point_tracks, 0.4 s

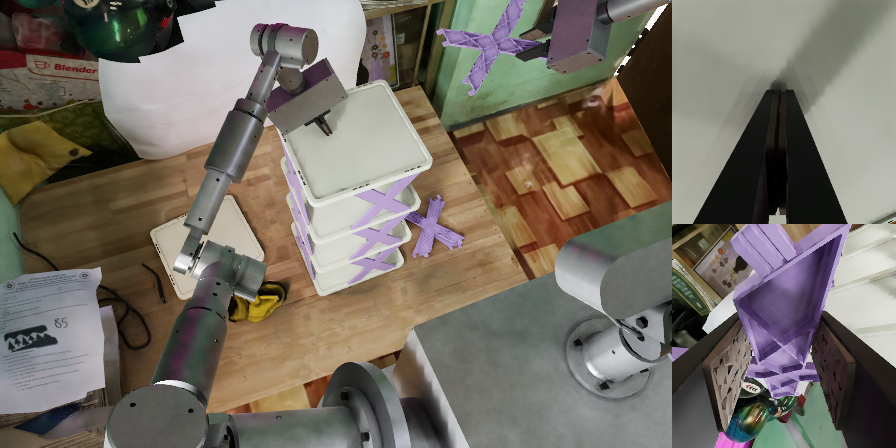R 362 -337 983, -45 2 90, -23 96 -13, 31. L -22 -204 1099, 32 31 90, 86 -49 -14, 0. Base. Camera 1408, 0 -47 -88
0: (582.3, 23.2, 0.875)
1: (529.6, 33.9, 0.986)
2: (524.7, 58.6, 0.979)
10: (304.4, 97.9, 0.991)
11: (329.8, 125.2, 1.097)
12: (321.7, 130.1, 1.100)
base: (0.000, 0.000, 0.000)

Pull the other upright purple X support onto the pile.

0: (563.4, 22.5, 0.918)
1: (509.3, 41.7, 1.022)
2: (507.9, 50.8, 1.018)
10: (303.8, 99.2, 0.993)
11: (328.9, 126.8, 1.099)
12: (320.8, 131.6, 1.102)
